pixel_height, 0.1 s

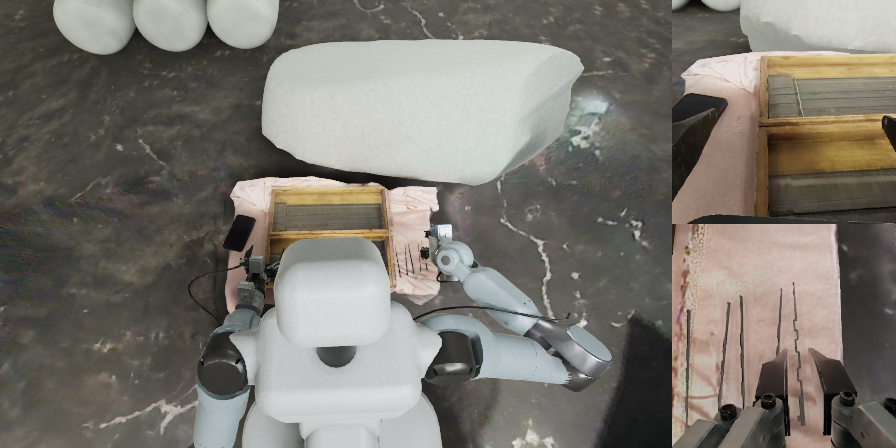R 285 1236 604, -4 86 50, 100 0 7, 15. L -242 1148 580, 11 27 96, 99 -2 -11, 101. Camera 1533, -2 87 50, 100 2 0

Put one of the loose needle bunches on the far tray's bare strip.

R427251297500500500499
